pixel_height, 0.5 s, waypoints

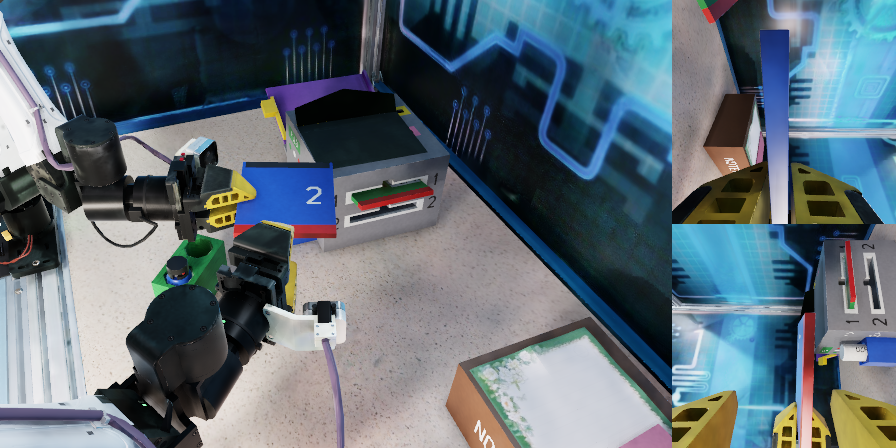R -40 440 437, 39 -5 92, 4 100 4, 51. L -96 457 545, 100 0 4, 0 -100 0, 8. Camera 658, 2 67 74, 100 -3 0

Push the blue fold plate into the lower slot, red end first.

R289263203496506504501 L247199202543499502492
